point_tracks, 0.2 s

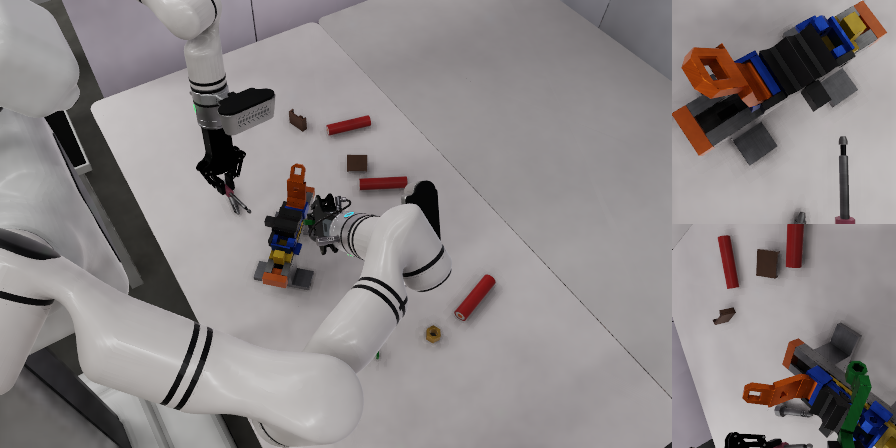R -35 -6 927, -37 -11 92, 9 98 16, 8. L -202 -69 1073, 1 75 66, -74 45 -50, 13. Camera 935, 0 -57 -82
0: (343.0, 229.5, 0.816)
1: (313.0, 211.7, 0.925)
2: (314.8, 229.2, 0.929)
10: (216.4, 130.2, 0.994)
11: (218.1, 190.3, 1.064)
12: (233.1, 182.7, 1.081)

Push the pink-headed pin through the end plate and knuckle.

0: (333.8, 225.6, 0.818)
1: (299.5, 210.4, 0.923)
2: (299.2, 223.0, 0.925)
10: (216.1, 138.4, 0.979)
11: (221.9, 198.5, 1.050)
12: (230.2, 193.2, 1.062)
